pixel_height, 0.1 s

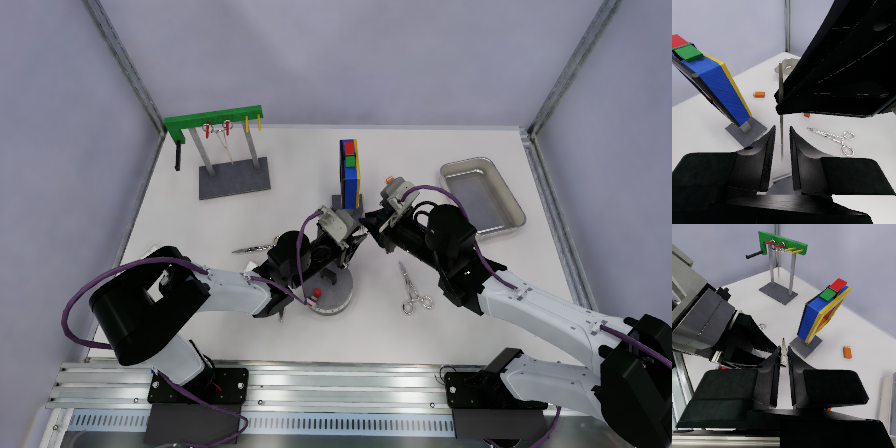R 54 640 402, -74 14 66, 66 -6 75, 9. L 45 703 406, 76 6 65, 65 5 -76, 20. Camera 854, -1 85 52, 100 1 0

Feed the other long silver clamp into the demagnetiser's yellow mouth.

R367218215500501500491 L341234170490494483513
